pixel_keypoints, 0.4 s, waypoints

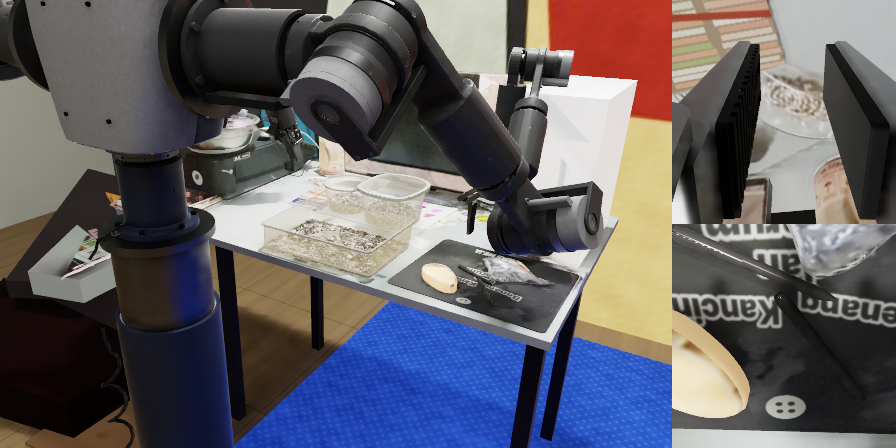R 306 28 1083, -4 93 37, 83 24 -51, 74. L -116 -194 1550, 25 74 62, -74 -27 62, 22. Camera 539, 0 -92 -39

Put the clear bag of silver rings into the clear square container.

R660435501629512501674530501 L462366545472413544484417539
